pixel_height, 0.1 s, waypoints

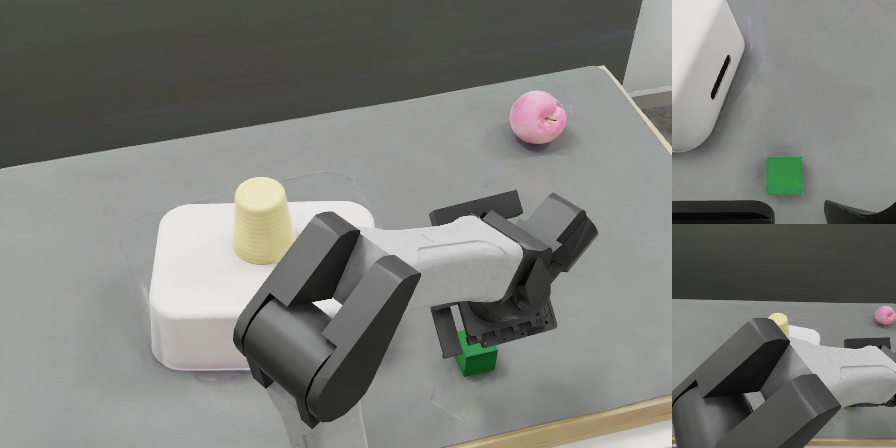R 165 894 736, -10 79 60, 96 -8 26, 74. Camera 971, 0 70 72, 100 0 0

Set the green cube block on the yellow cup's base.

R485342074500501501499
